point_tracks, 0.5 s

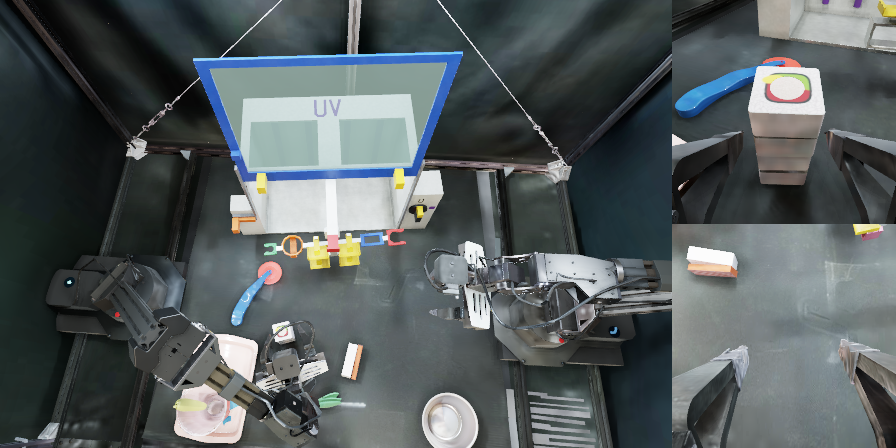R 191 137 792, -58 28 76, 7 -92 39, 61. L -118 254 931, -25 -67 70, 96 -27 8, 61. Camera 1000, 1 -39 -92
0: (487.6, 283.9, 0.700)
1: (434.9, 315.4, 0.776)
2: (433.7, 274.3, 0.808)
10: (293.8, 384.6, 0.847)
11: (301.7, 329.7, 0.934)
12: (267.3, 340.1, 0.928)

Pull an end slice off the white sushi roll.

0: (487.7, 283.9, 0.700)
1: (435.0, 315.7, 0.776)
2: (433.8, 274.1, 0.808)
10: (293.8, 384.4, 0.851)
11: (300.9, 329.9, 0.937)
12: (268.0, 339.7, 0.931)
